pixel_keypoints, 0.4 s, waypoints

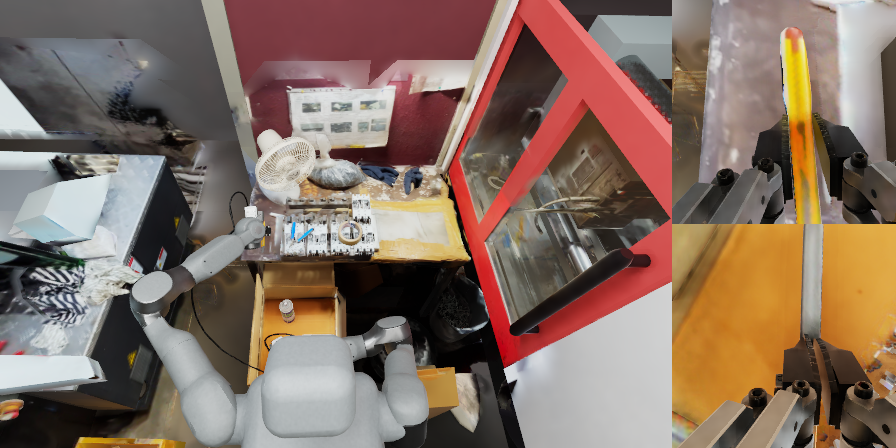R -212 541 1382, -17 36 92, 84 -43 33, 7. L -303 36 1447, -7 7 100, 99 -8 7, 14. Camera 1283, 3 -56 -83

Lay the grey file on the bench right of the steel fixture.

R467676461464674470467670466 L405513439417511443411511445
